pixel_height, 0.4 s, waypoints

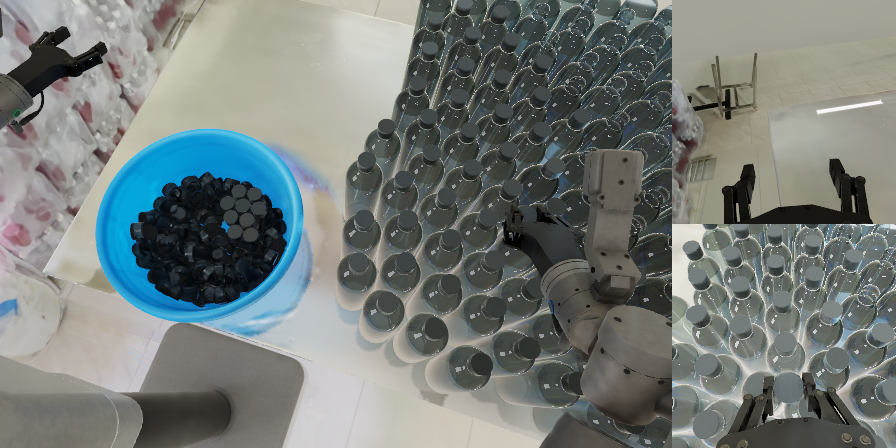R 246 527 215, 6 63 77, 100 1 -8, 27. L -442 568 556, 42 21 88, 90 0 -43, 72. Camera 799, -1 93 36, 100 1 0

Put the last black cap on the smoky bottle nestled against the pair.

R635235264502549499487 L082041231500500500501
